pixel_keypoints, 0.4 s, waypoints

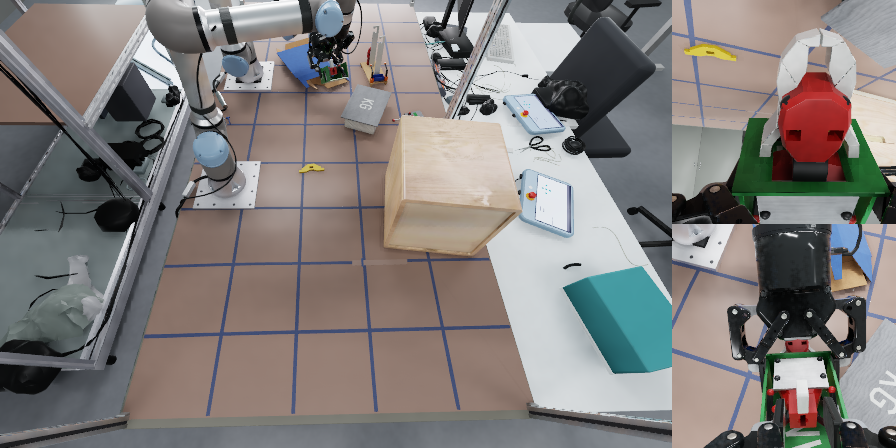R -12 -657 1104, -16 15 97, 94 -28 20, 32. L -23 -627 1198, 31 95 4, 93 -31 21, 80. Camera 993, 2 -49 -87

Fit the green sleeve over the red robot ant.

R503205486490245487505242489 L486236500502275496489280504
